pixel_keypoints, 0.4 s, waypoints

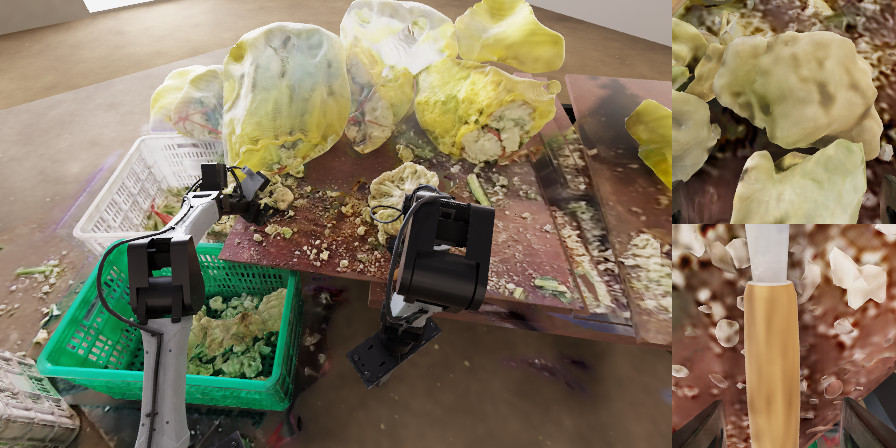R 174 117 787, -1 63 78, 47 69 -55, 55. L -210 -59 920, 51 -7 86, 75 53 -40, 87. Camera 1042, 1 -62 -78

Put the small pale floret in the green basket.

R578527507561552504576583510 L399473502442486502420461501
